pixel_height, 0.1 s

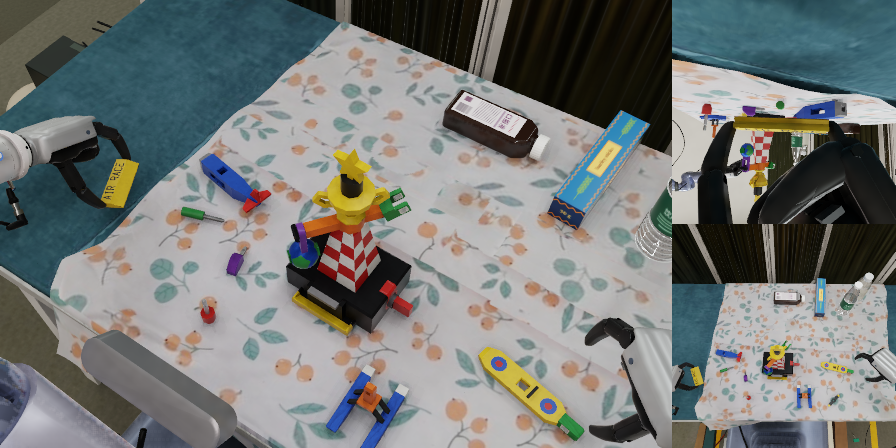R 258 653 265, -59 76 28, 8 -29 95, 77, tips -36 47 130, -36 140 138, -33 84 80, -50 84 71, -68 90 65. L -318 769 614, 81 56 -18, 19 4 98, 80, tips 46 43 130, 49 138 139, 39 83 80, 54 84 68, 70 91 59. Camera 822, 0 82 57, 100 0 0

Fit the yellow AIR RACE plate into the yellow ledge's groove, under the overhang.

R596381169500500500506i500499500r500500500 L109179064508529510455t500500500m500500500
